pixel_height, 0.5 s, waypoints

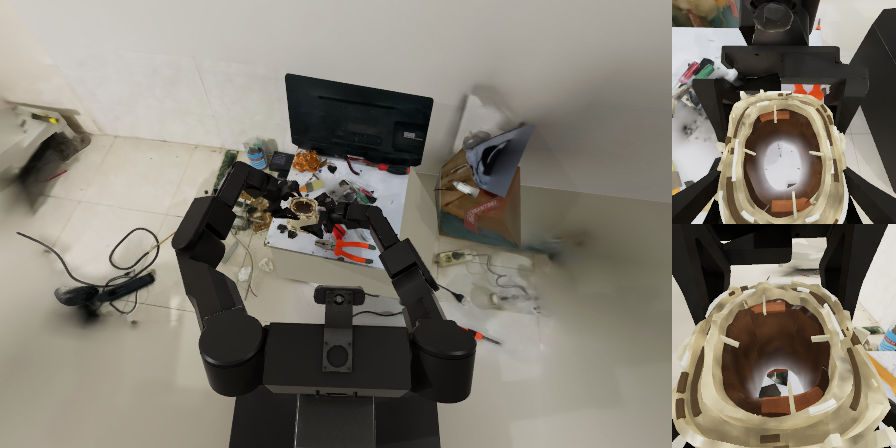R -89 1137 673, -93 31 19, 20 1 98, 99. L -115 1094 673, 73 67 -13, -18 1 -98, 69. Camera 1249, 1 87 49, 100 -1 0

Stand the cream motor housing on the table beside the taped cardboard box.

R306217109500499500432 L298209154500500500459
